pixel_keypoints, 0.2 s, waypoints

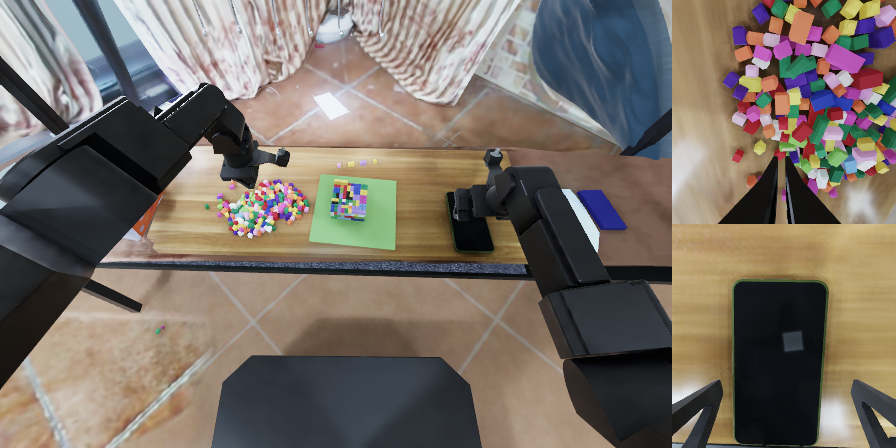R 319 -24 668, -1 26 97, 100 -1 1, 99. L -202 -94 704, 0 49 87, 0 87 -49, 6. Base. Camera 612, 0 -50 -87

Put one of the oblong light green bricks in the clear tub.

R670458507613485507669486504 L400387503415448501417432506 B500500500
